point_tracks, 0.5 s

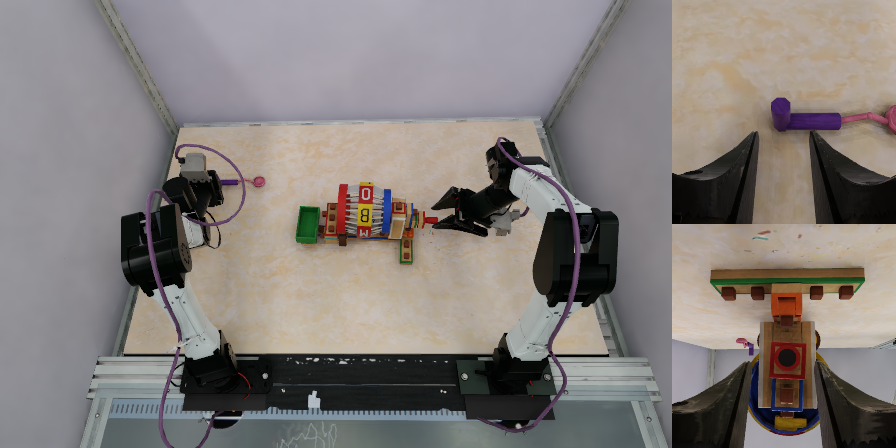R 249 -16 982, -47 38 79, -11 87 -48, 48. L -341 -114 1118, 2 -71 71, 100 -1 -3, 38. Camera 959, -4 -50 -87
0: (476.7, 195.3, 0.887)
1: (439.4, 205.2, 0.998)
2: (439.8, 229.6, 0.965)
10: (200.4, 212.7, 1.033)
11: (221.9, 182.4, 1.116)
12: (201.1, 182.6, 1.119)

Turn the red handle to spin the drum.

0: (468.1, 199.0, 0.898)
1: (432.4, 212.3, 1.006)
2: (432.6, 230.1, 0.980)
10: (200.5, 212.9, 1.033)
11: (222.0, 182.7, 1.117)
12: (201.3, 183.0, 1.119)
